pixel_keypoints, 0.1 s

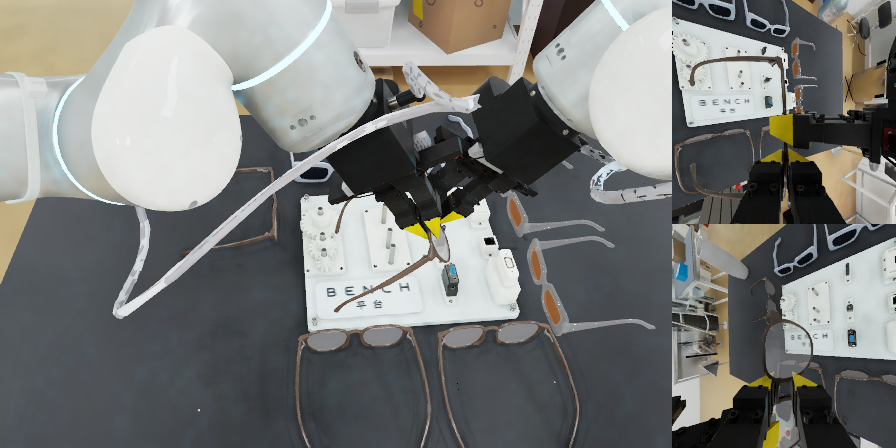R 105 -14 612, -57 54 62, 82 36 44, 16. L 96 3 576, 52 58 63, 86 -32 -41, 3. Camera 685, 0 -65 -76

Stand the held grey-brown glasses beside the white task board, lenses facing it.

R678380501572465491616497511 L538391502601502503584510500
